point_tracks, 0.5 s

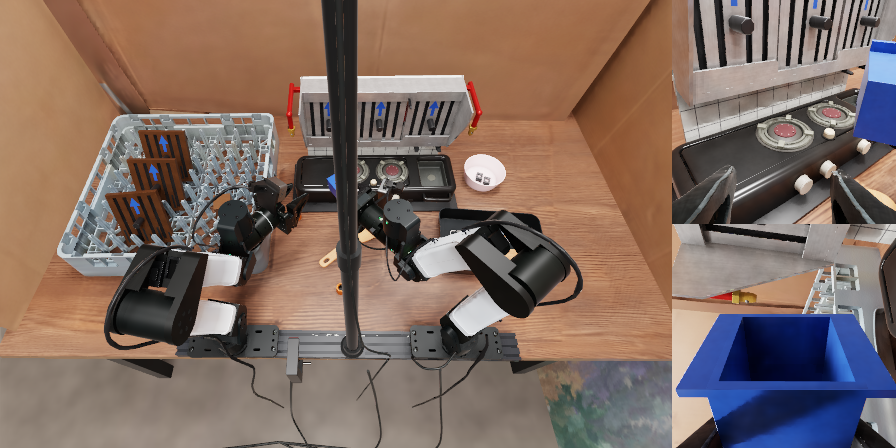R 11 -77 837, -67 -61 43, 13 48 87, 44. L -92 -73 854, 64 -62 45, 77 51 -38, 44. Camera 880, -1 -52 -86
0: (378.3, 222.1, 0.786)
1: (339.3, 182.9, 0.809)
2: (342.5, 198.2, 0.865)
10: (259.9, 224.6, 0.800)
11: (307.3, 199.6, 0.841)
12: (287.5, 186.5, 0.866)

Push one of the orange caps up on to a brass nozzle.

0: (399.9, 224.2, 0.805)
1: (364.7, 189.5, 0.857)
2: (373.9, 197.8, 0.896)
10: (281.1, 242.6, 0.803)
11: (310.3, 209.4, 0.880)
12: (285.6, 205.7, 0.892)
